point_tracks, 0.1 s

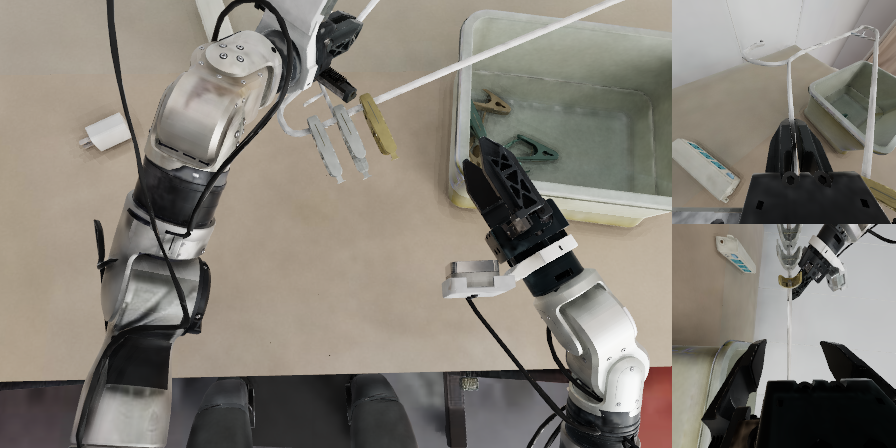R 132 -59 526, -48 -85 22, -7 -21 -98, 64. L 15 -194 553, 58 -50 64, 76 62 -20, 6. Camera 701, 4 -24 -97
0: (552.0, 273.7, 0.500)
1: (471.8, 174.0, 0.566)
2: (488.0, 145.1, 0.485)
10: (270.8, 64.0, 0.476)
11: (361.2, 31.7, 0.551)
12: (341.1, 17.3, 0.556)

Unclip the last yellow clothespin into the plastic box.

0: (489.2, 302.6, 0.499)
1: (417.1, 199.2, 0.566)
2: (422.8, 174.7, 0.484)
10: (270.6, 63.8, 0.476)
11: (358.8, 30.0, 0.551)
12: (343.1, 18.7, 0.555)
